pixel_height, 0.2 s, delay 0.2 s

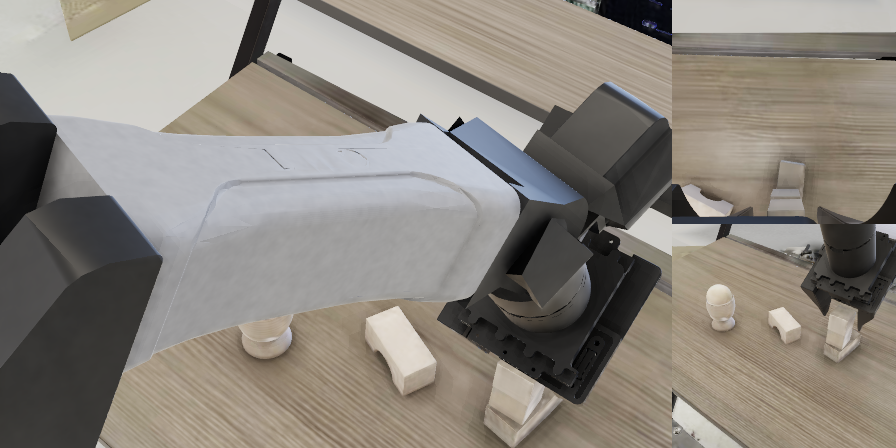R 133 519 339, 33 85 42, 78 1 -62, 56. Camera 593, 0 74 67, 100 0 0

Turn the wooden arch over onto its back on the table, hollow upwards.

R530338106506498491498
